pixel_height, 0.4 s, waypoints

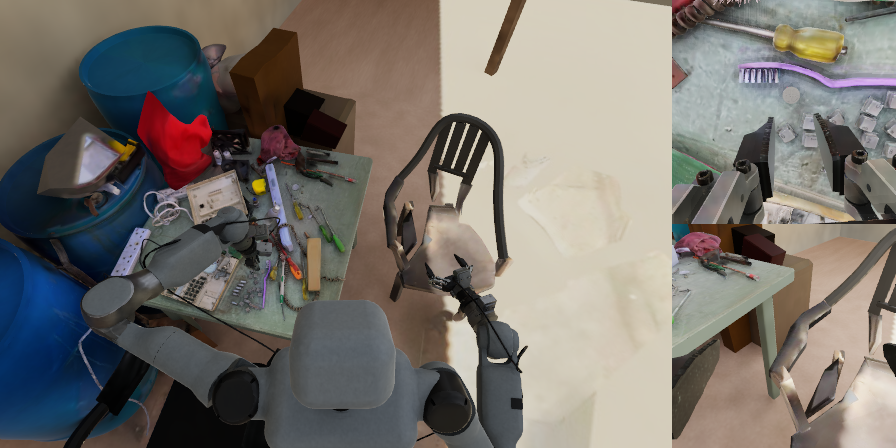R 317 1026 513, -28 27 92, 95 -2 30, 100. L -297 1148 551, 2 100 4, 13 4 -99, 25. Camera 1207, -1 85 53, 100 1 0

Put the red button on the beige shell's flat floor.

L259266047495500502499
